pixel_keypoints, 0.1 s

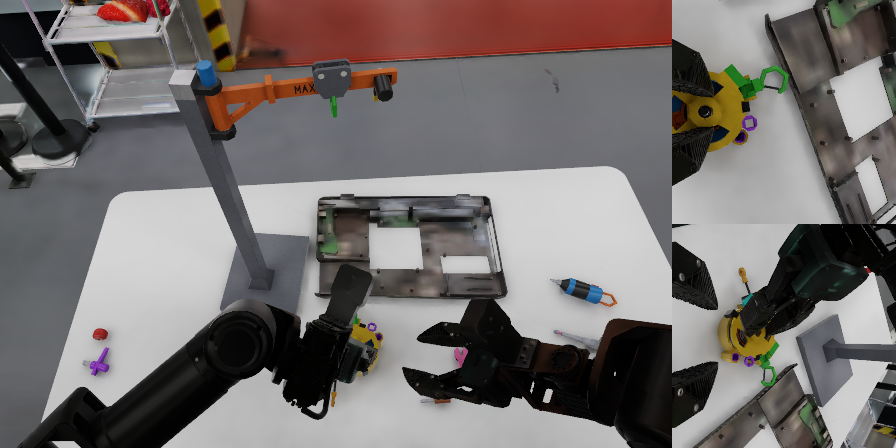R 122 204 726, -61 9 79, 51 -72 47, 51. L 32 209 806, 25 16 95, 90 33 -29, 28. Camera 845, -5 -56 -82

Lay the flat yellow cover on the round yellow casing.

R642712500569722502586669499 L501690503523684507513676497
